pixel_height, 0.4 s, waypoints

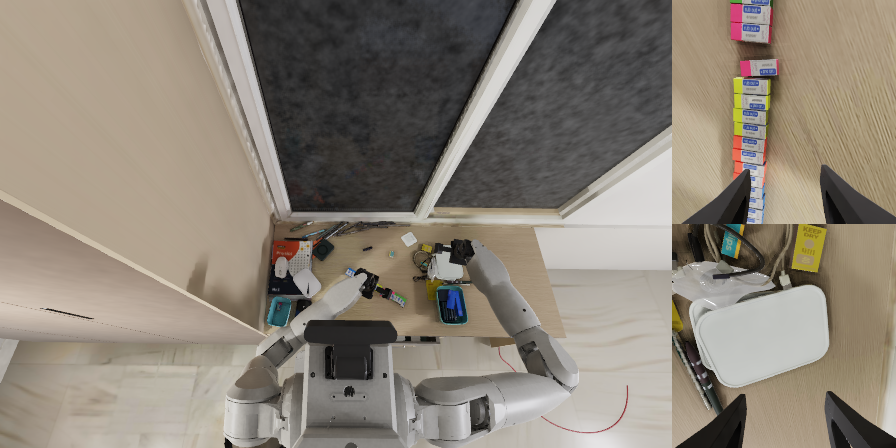R 523 1267 468, 6 96 26, 19 -27 95, 48. L 150 1329 330, 19 98 6, -43 14 -89, 43. Camera 1425, 0 90 44, 100 0 0

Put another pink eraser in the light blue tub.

R454254158500500500501 L384289075502502516504
